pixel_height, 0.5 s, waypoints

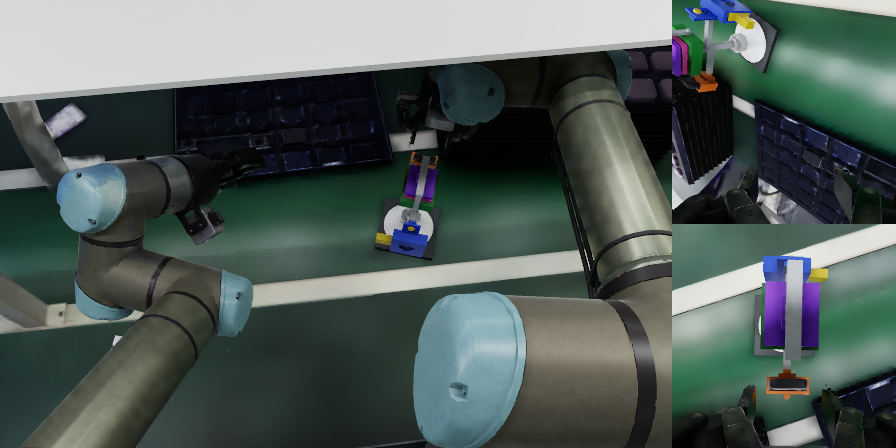R 164 805 547, -3 100 -5, -98 -1 22, 56. L -147 774 467, 44 71 55, -77 61 -16, 65. Camera 1024, 0 90 43, 100 0 0

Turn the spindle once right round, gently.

R435142218500505503501 L246183217500500499499
